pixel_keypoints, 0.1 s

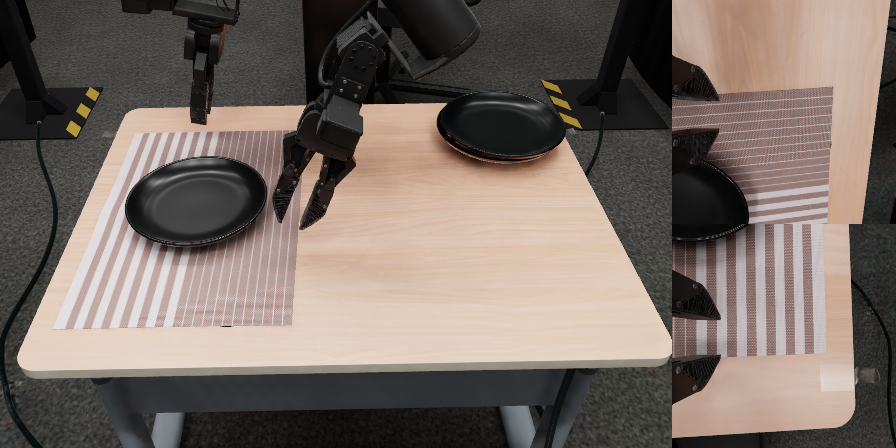R -232 -195 1077, -18 76 63, 0 -64 77, 33. L -58 -11 857, -37 82 43, -93 -32 -18, 27. Camera 615, -1 -75 -66

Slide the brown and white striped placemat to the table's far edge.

R372234505368341509372320504 L489373500440478499475497500
